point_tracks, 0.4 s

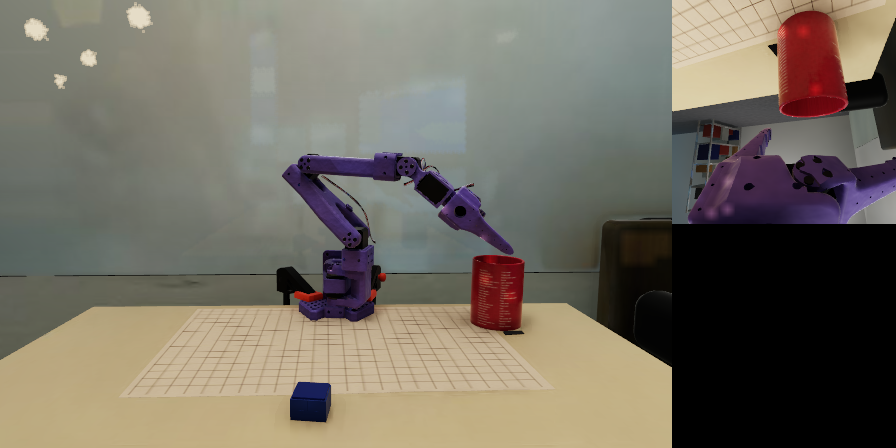R 213 26 604, 74 66 -15, 32 -15 94, 101. Camera 213, 0 -99 -12
0: (431.3, 183.2, 0.622)
1: (504.3, 254.0, 0.548)
2: (503.5, 236.1, 0.661)

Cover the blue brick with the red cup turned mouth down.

0: (430.0, 185.5, 0.624)
1: (503.8, 255.8, 0.550)
2: (501.4, 237.9, 0.664)
